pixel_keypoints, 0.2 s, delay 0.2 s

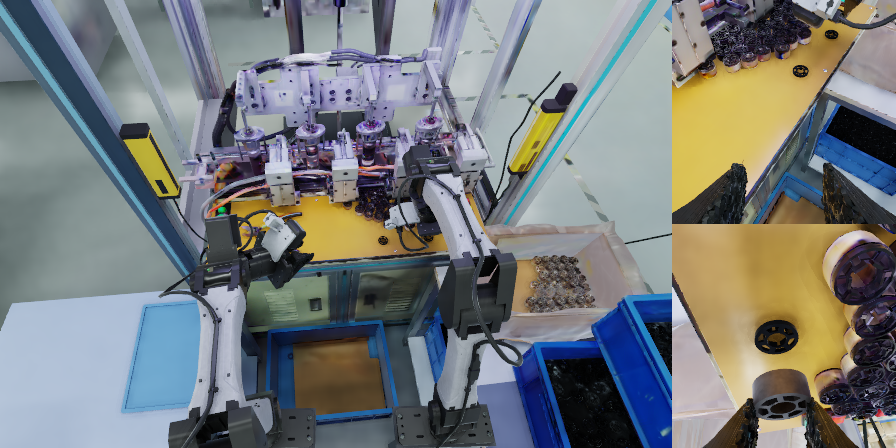R 240 9 912, 34 41 85, -2 -89 45, 25. L -68 56 783, 72 -16 68, 59 66 -47, 39. Camera 1015, 0 -57 -82

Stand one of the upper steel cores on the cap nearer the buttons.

R590475511598519511596498507 L418560500474553502461527498
